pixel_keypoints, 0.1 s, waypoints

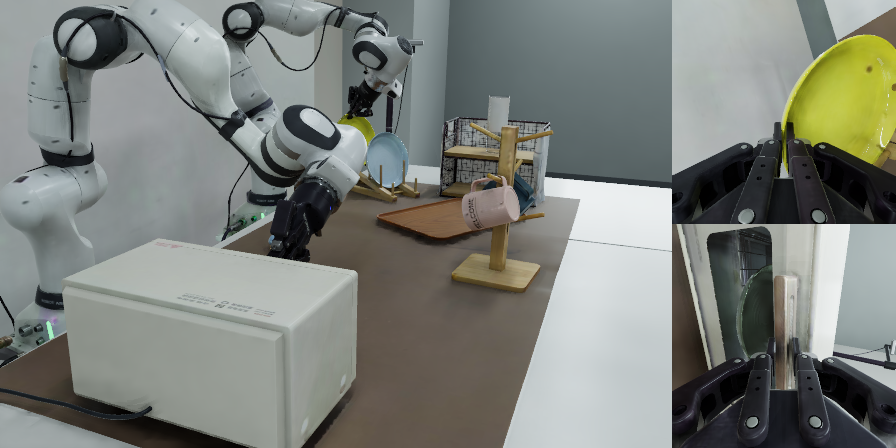R -97 63 1004, -37 65 -66, -17 -75 -64, 19. L 49 -374 2193, -48 50 72, 46 84 -28, 7. Camera 537, 0 -95 -30

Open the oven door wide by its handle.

R469487500440566494437552506 L531296499514334499512327498
